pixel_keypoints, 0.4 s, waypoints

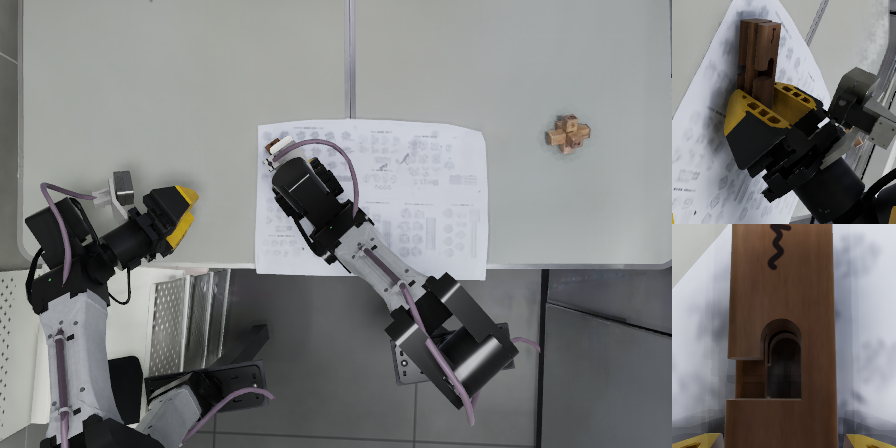R -72 -84 977, -34 -43 84, 81 -59 3, 37. L -230 -24 852, 69 -51 51, 33 -41 -85, 72. Camera 990, 0 -4 -100

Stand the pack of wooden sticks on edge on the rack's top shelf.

R480468480449437482467418482 L284539500356456498350496502
